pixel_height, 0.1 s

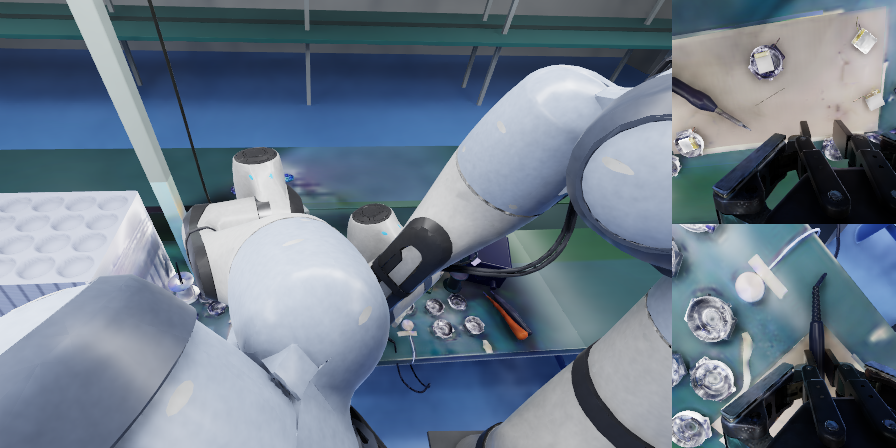R 106 722 388, 9 99 -7, -60 0 -80, 16. L -121 638 454, -1 100 1, -100 -1 1, 30. Camera 742, 3 70 71, 100 -4 0

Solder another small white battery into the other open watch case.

R367324018501500501484 L275279104500500500501
